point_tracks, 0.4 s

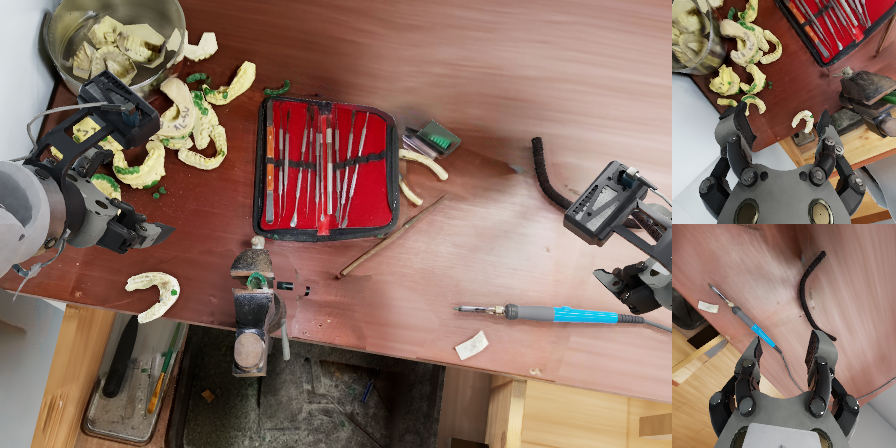R 290 29 679, -20 -11 97, 67 -74 5, 63. L -212 -22 696, 26 -9 96, 77 63 -15, 89. Camera 778, 0 -33 -94
0: (711.4, 274.8, 0.563)
1: (596.7, 283.2, 0.677)
2: (650.1, 221.8, 0.681)
10: (54.1, 210.4, 0.580)
11: (169.6, 235.7, 0.688)
12: (93.3, 170.0, 0.704)

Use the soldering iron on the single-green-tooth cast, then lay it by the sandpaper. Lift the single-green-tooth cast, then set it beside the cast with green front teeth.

0: (700.1, 282.0, 0.583)
1: (607.1, 311.5, 0.696)
2: (634.5, 250.6, 0.706)
10: (60.4, 235.8, 0.594)
11: (161.0, 274.0, 0.702)
12: (100.1, 205.1, 0.721)
